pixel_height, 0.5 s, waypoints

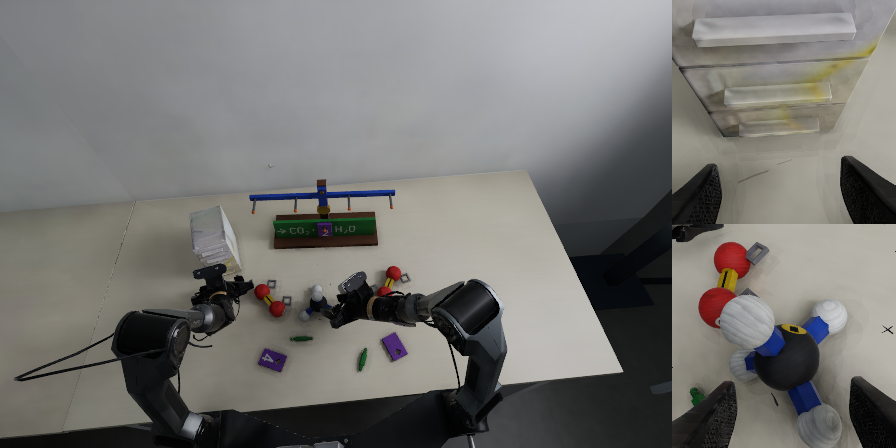R -34 923 362, -75 59 31, 60 40 70, 65. L -346 937 438, -23 67 71, 95 1 30, 68. Camera 983, -2 83 56, 100 3 0

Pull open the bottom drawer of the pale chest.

R333305060500500500498 L226276026503500500501
